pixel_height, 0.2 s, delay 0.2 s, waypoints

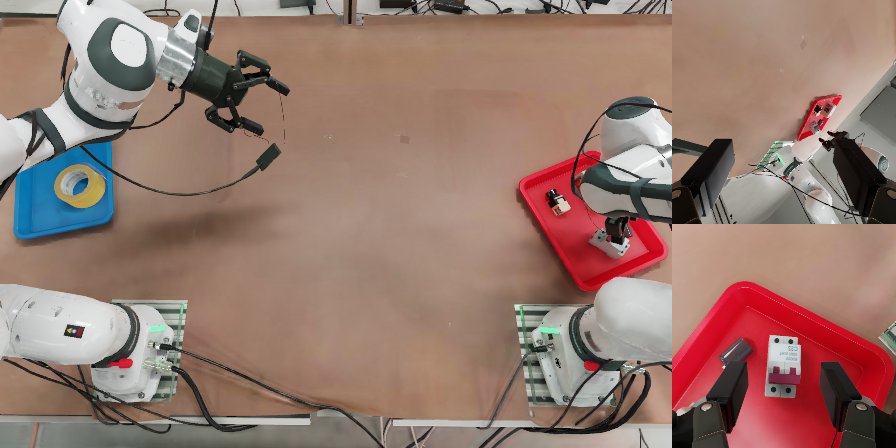R 663 908 286, 45 82 -35, -61 0 -79, 58. L -137 695 470, 70 71 -1, 59 -58 56, 83. Camera 1033, -2 95 31, 100 2 0

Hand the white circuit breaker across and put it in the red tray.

R624228123501500500500 L274112337500499500500
